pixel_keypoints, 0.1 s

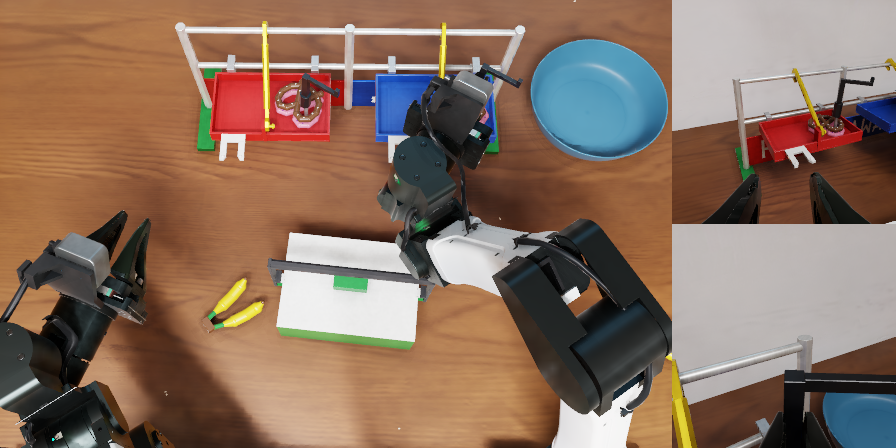R 174 -172 805, 52 -81 27, 85 50 -15, 7. L -219 4 703, 36 -87 34, 93 34 -13, 24. Camera 901, -1 -33 -94

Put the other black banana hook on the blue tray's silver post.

R596405488635284487649295488 L243658500318516500279494501
